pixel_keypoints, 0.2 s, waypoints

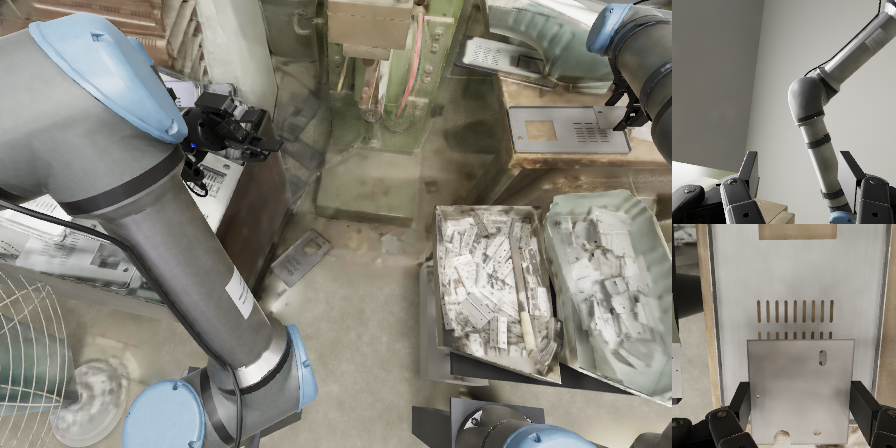R 646 -250 851, 5 41 91, 4 -91 41, 68. L -106 -141 560, 82 17 -55, 39 52 76, 57. Camera 761, -6 -41 -91

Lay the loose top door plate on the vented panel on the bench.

R806292529774362535767337515 L381359500443387498418337504
